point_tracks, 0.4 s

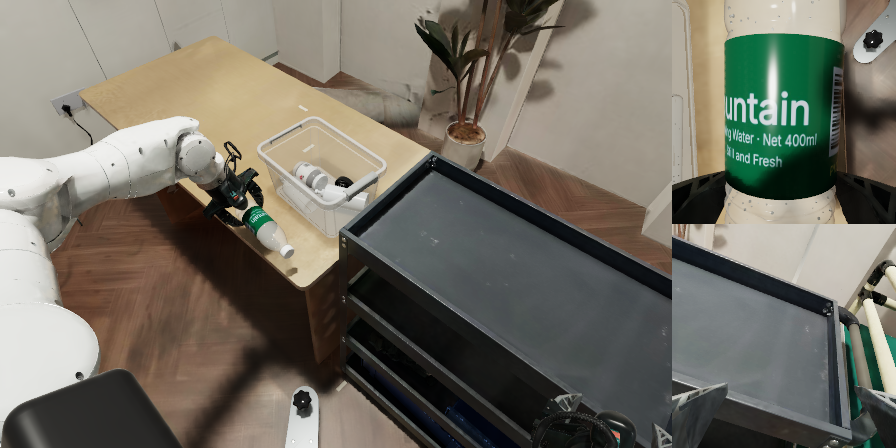R 347 247 513, 63 -20 75, 78 20 -60, 75. L -208 -28 983, 29 49 82, -70 69 -16, 54. Camera 816, -1 -64 -77
0: (599.8, 487.1, 0.423)
1: (571.0, 404.0, 0.541)
2: (660.8, 440.7, 0.485)
10: (223.2, 183.9, 0.884)
11: (237.6, 223.3, 0.977)
12: (260.5, 201.9, 0.989)

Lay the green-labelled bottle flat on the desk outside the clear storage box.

10: (230.3, 195.0, 0.919)
11: (245.6, 230.5, 1.012)
12: (263.5, 213.5, 1.023)
